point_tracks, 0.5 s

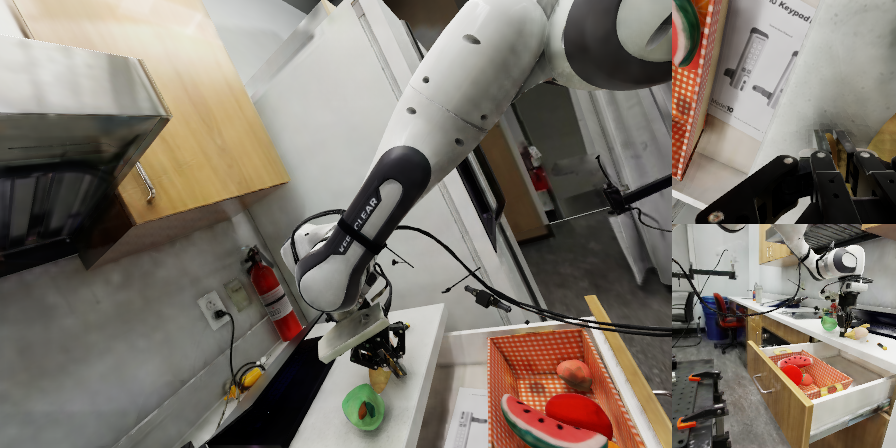R 127 295 555, 61 79 12, -79 58 22, 8. Camera 378, -44 -90 -8
0: (363.5, 325.2, 0.541)
1: (404.4, 365.9, 0.552)
2: (393.0, 372.2, 0.558)

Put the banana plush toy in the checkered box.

0: (365.3, 324.0, 0.539)
1: (404.5, 366.4, 0.550)
2: (396.1, 370.9, 0.554)
